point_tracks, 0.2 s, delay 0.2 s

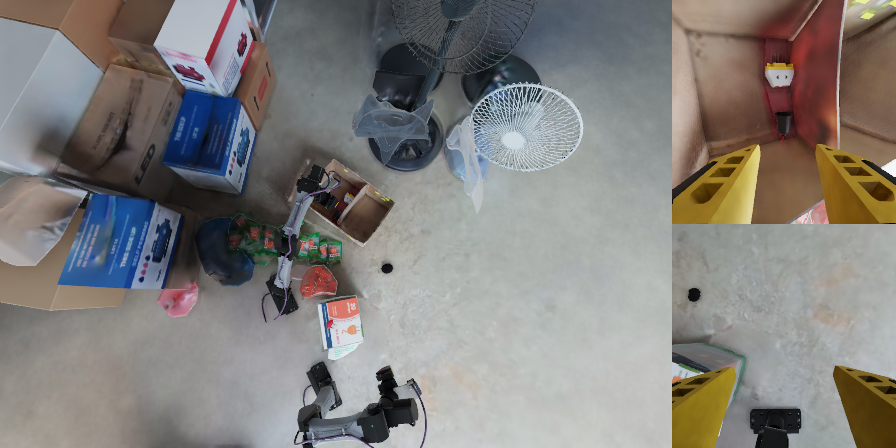R 219 578 1039, 43 0 90, 45 87 -21, 93. L -27 -112 1357, 46 20 86, 68 54 -49, 51. Camera 1452, 0 -23 -97
0: (388.0, 403.3, 0.930)
1: (389.1, 369.2, 1.051)
2: (404.6, 400.1, 1.027)
10: (317.1, 192.9, 1.253)
11: (335.5, 204.1, 1.339)
12: (325.3, 196.6, 1.374)

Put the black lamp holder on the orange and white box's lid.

0: (387.9, 403.3, 0.930)
1: (389.1, 369.2, 1.051)
2: (404.6, 400.1, 1.027)
10: (319.2, 195.0, 1.321)
11: (334.8, 209.6, 1.402)
12: (325.2, 203.4, 1.440)
